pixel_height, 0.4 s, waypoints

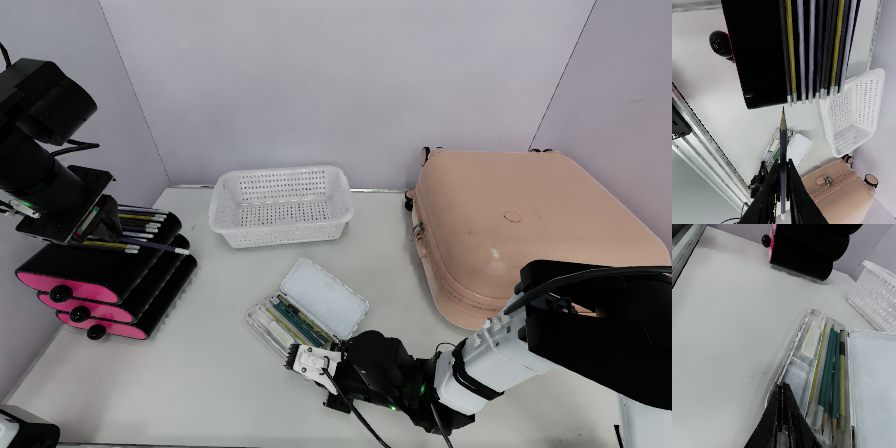R -41 575 259, -79 47 38, 26 -31 92, 0. L -325 320 338, 5 95 32, 23 -32 92, 5. Camera 601, 1 66 75, 100 -2 0

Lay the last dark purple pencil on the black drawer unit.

R308368026500500500500 L048231260513489494495
